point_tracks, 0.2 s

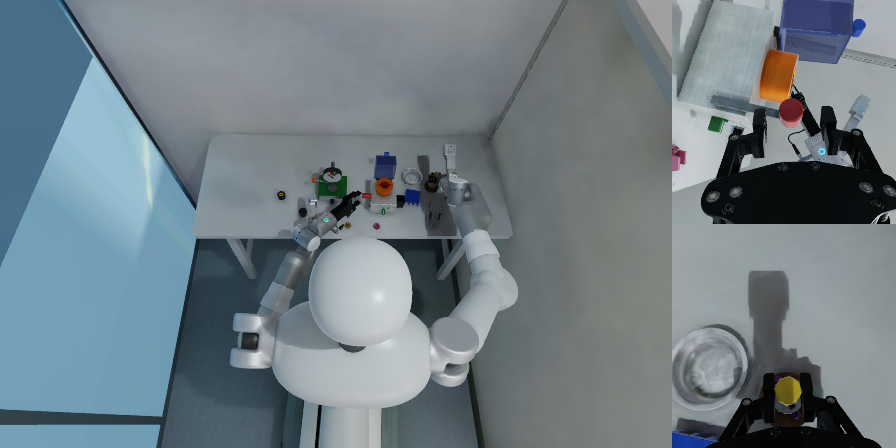R 390 -189 1484, -2 -35 94, 100 -1 1, 19. L 75 -91 1383, 67 -54 51, 1 -68 -73, 39. Camera 1303, 0 -47 -89
0: (445.0, 183.0, 1.372)
1: (431.3, 175.4, 1.484)
2: (441.2, 175.3, 1.485)
10: (334.2, 216.3, 1.322)
11: (357.1, 192.9, 1.362)
12: (356.2, 204.8, 1.405)

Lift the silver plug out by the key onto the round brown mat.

0: (445.0, 182.9, 1.372)
1: (433.1, 175.4, 1.484)
2: (439.4, 175.3, 1.485)
10: (338.8, 215.6, 1.324)
11: (361.5, 192.2, 1.363)
12: (360.5, 204.3, 1.407)
